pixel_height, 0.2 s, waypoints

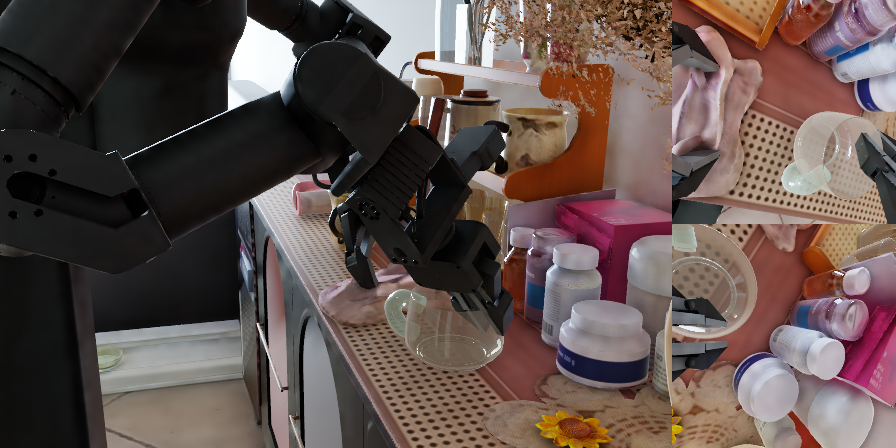R 163 301 700, 52 80 30, 67 -17 -72, 16. L 77 331 892, 29 88 -39, -80 -1 -61, 80. Camera 363, 0 27 96, 100 1 0

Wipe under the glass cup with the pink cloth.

R490317061501501501531 L394281029501500500499
